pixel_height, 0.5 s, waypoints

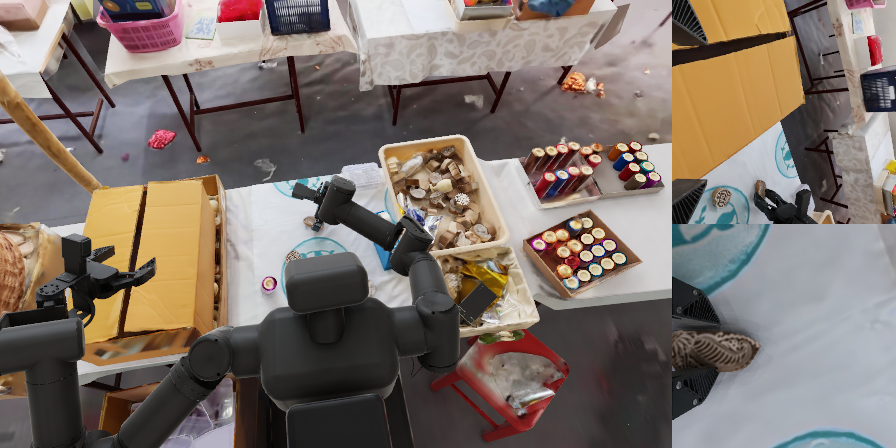R -99 1268 726, -30 95 8, 24 -1 97, 40. L -498 864 415, 22 59 77, 96 2 -28, 108. Camera 1288, -2 87 49, 100 2 0

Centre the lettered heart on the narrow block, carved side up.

R317222020500501500524
